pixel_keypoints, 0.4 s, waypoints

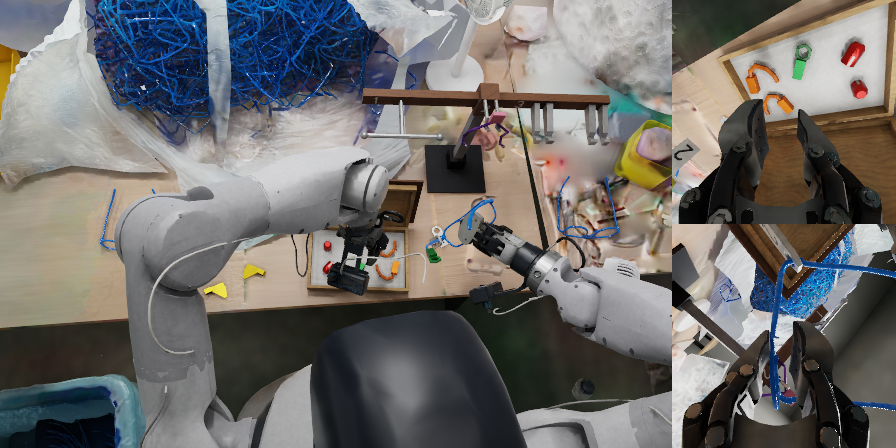R 242 -3 1022, -70 -51 50, -62 8 -78, 17. L 56 54 1074, 12 50 86, -93 -25 28, 25. Camera 1144, 0 -34 -94

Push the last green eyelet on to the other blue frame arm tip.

R686550500632496493628498506 L528528537515545541537563545
